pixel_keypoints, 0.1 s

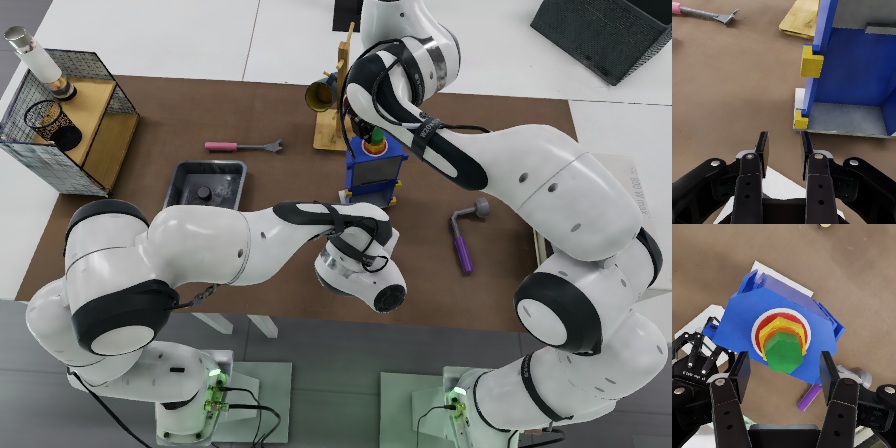R 93 -208 886, 2 39 92, 77 -59 23, 59. L 28 -7 1047, -22 -44 87, 96 -26 12, 30. Camera 1045, 1 -41 -91

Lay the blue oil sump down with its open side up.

R547299467531367480562336469 L508529476506500486485506482
